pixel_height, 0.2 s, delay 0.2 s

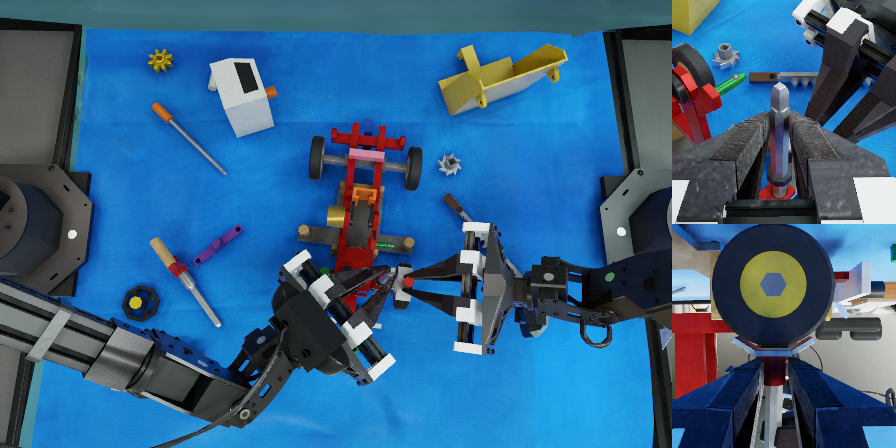R 105 579 59, -87 48 12, -14 0 -99, 12. L 62 525 62, 76 23 60, 63 -4 -78, 10. Camera 657, 1 97 23, 100 -1 0

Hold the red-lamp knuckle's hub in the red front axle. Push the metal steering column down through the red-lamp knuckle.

R414283078500500500488 L380280118501501498490
